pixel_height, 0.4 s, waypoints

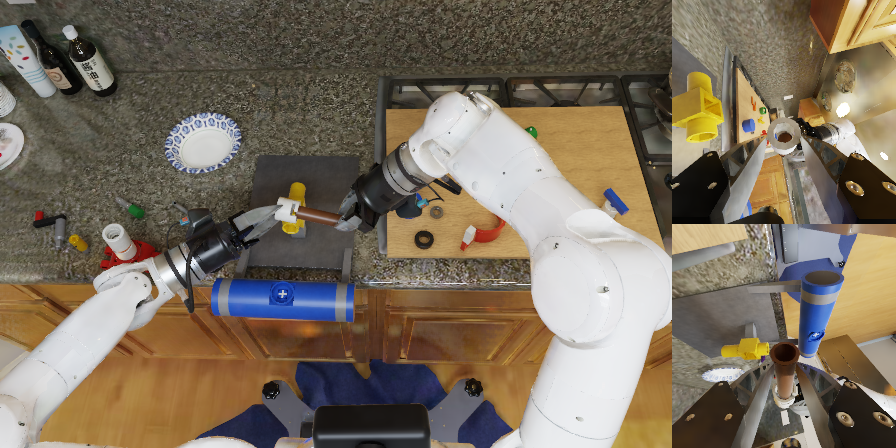R -46 816 463, -66 75 -6, -16 -22 -96, 24. L -156 808 479, 85 -3 53, 10 -97 -21, 42. Camera 1031, -6 87 49, 100 7 0

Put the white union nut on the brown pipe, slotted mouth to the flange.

R331218216498502498476 L280211223500500500458
